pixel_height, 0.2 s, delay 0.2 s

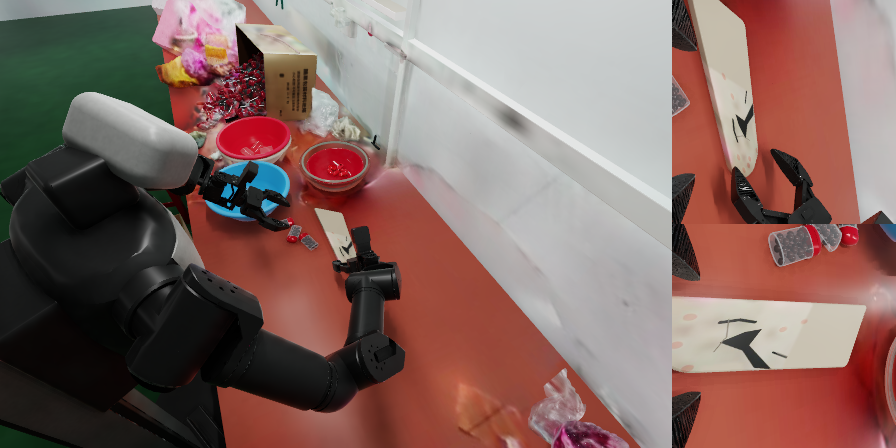R 46 929 699, -21 66 72, 96 0 29, 86. L -147 789 762, 83 56 7, 8 0 -100, 91. Camera 966, 0 73 68, 100 0 0

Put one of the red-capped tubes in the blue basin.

R363260088512522502505 L291217176500500500501
